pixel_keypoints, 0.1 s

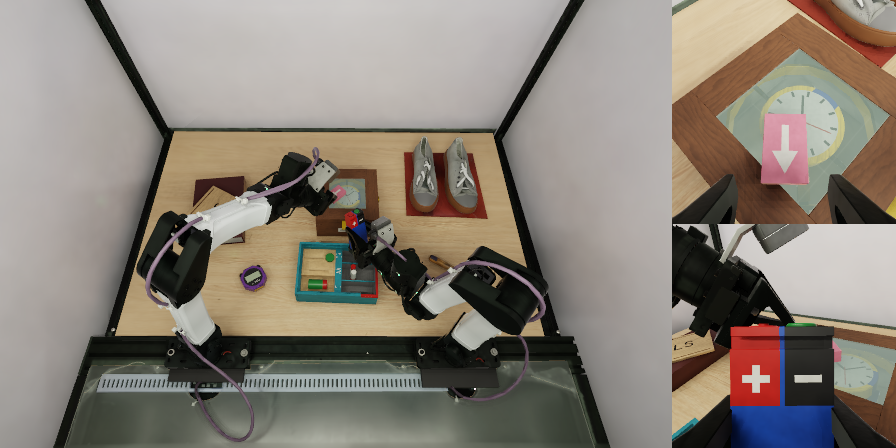R 53 10 917, -57 -70 43, 82 -44 38, 42. L -25 -84 989, 54 -11 83, 70 62 -37, 50. Camera 961, 1 -50 -86

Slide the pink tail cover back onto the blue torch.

R551559500518508508525503491 L463457501501466499481442503
